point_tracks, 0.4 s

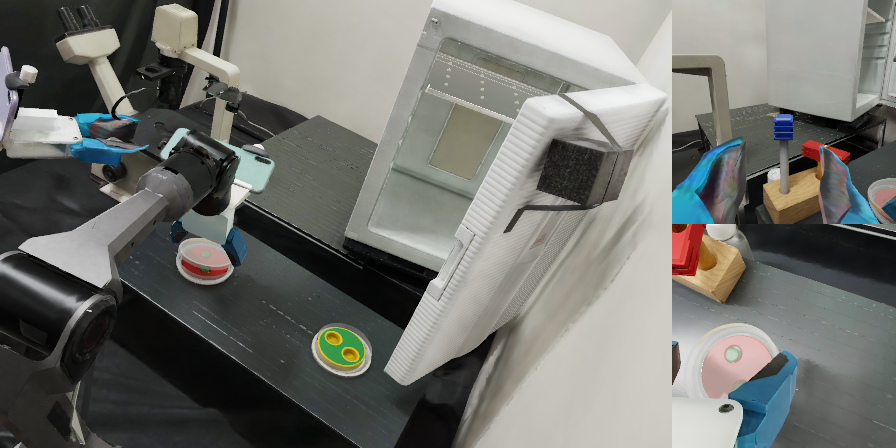R -211 40 894, -15 36 92, 94 33 2, 92. L -331 -145 896, 86 -9 51, 44 63 -64, 45. Camera 775, 29 -78 -56
0: (203.7, 221.4, 0.784)
1: (177.5, 236.8, 0.893)
2: (240.9, 258.9, 0.895)
10: (57.6, 138.0, 0.835)
11: (142.1, 147.8, 0.876)
12: (134.0, 127.4, 0.917)

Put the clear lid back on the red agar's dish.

0: (200.9, 226.0, 0.775)
1: (175.5, 240.7, 0.884)
2: (238.4, 263.2, 0.886)
10: (57.6, 138.0, 0.835)
11: (142.2, 147.9, 0.875)
12: (134.0, 127.4, 0.917)
